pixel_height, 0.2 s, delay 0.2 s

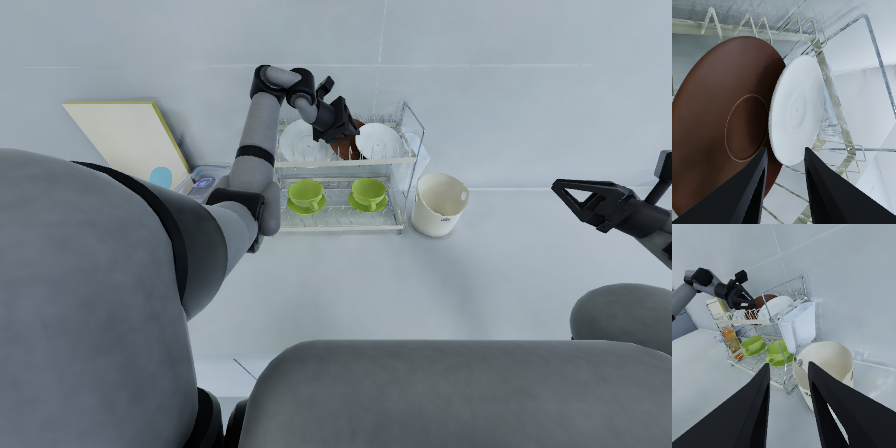R 430 278 368, -70 -6 71, 67 28 69, 30. L 40 280 596, 70 59 40, 71 -64 -30, 30. Base. Camera 563, 0 72 70, 100 0 0

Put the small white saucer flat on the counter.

R561186286500500500501 L355138274498503503501 B500500500
